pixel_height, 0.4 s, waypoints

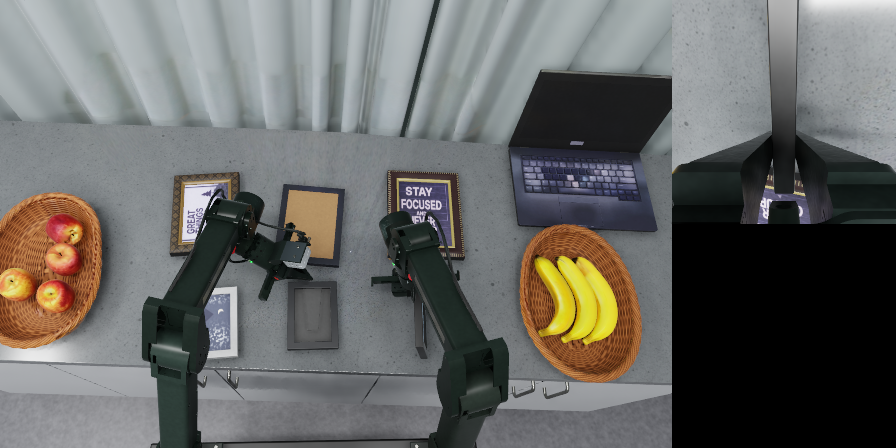R 210 1031 337, 26 96 -2, -96 26 4, 16. L -23 1010 360, 78 58 -25, 29 2 96, 0. Camera 1135, 3 90 43, 100 -4 0

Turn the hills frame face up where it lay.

R426297081497502431484 L307277126500502500500
